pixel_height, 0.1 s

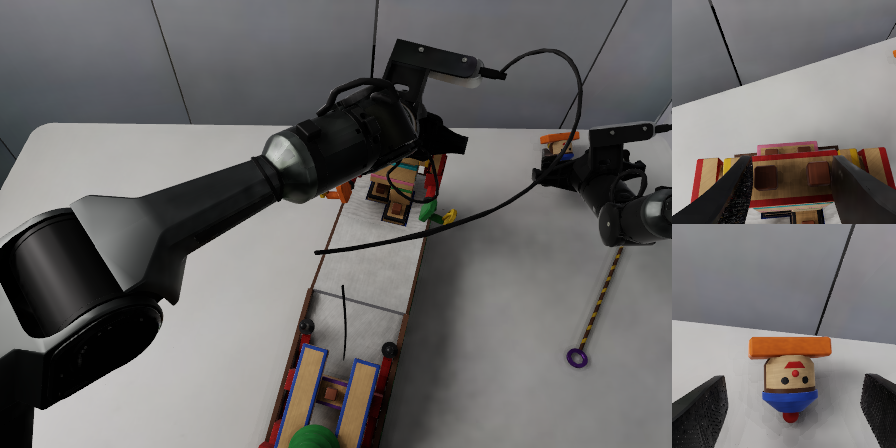R 403 610 587, 6 37 93, 99 -13 -1, 77. L 83 441 467, 22 67 71, 95 0 -30, 44. Camera 665, 0 81 58, 100 0 0

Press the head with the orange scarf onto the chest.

R572153055500500500501 L399130224497500501486
